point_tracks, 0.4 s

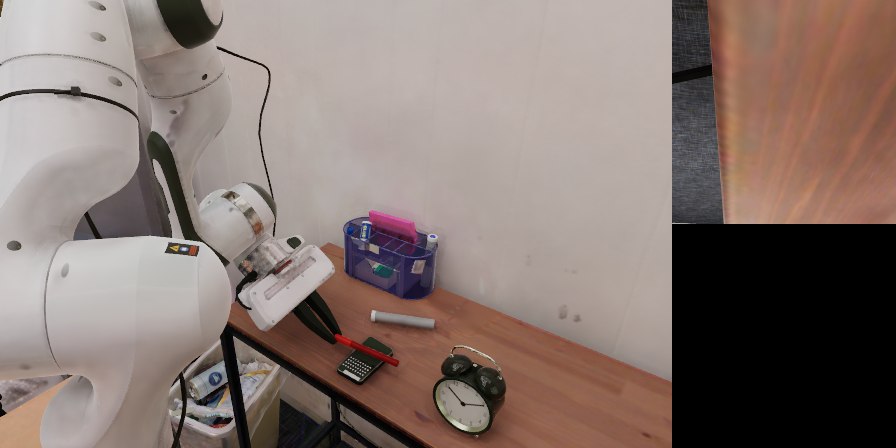R -6 204 918, 65 76 -6, 56 -42 72, 12. Camera 653, -3 -88 -48
0: (290.7, 285.5, 0.926)
1: (328.0, 340.8, 0.907)
2: (337.8, 330.7, 0.930)

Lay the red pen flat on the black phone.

0: (291.0, 289.8, 0.932)
1: (328.7, 344.1, 0.915)
2: (336.8, 335.7, 0.934)
